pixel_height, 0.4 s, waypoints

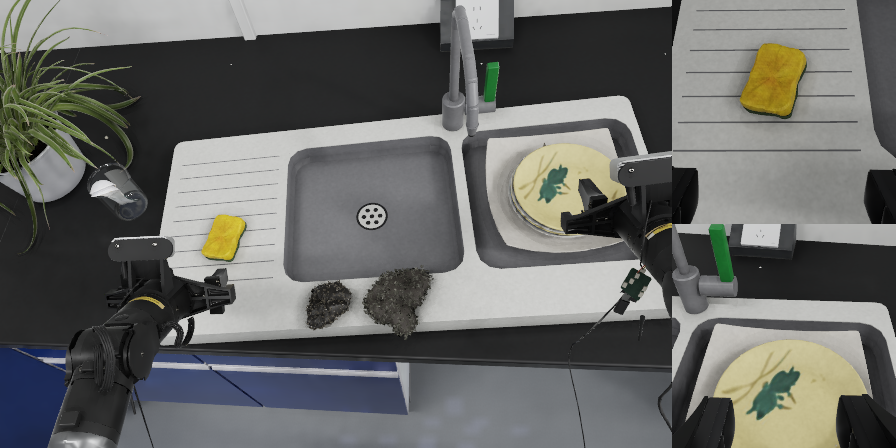R 249 627 381, -7 48 87, 100 -2 9, 41. L -309 657 307, -1 72 70, 100 4 -2, 69. Camera 855, -14 86 49, 99 16 0

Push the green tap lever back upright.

R611194205494500499501 L189278198499501500501
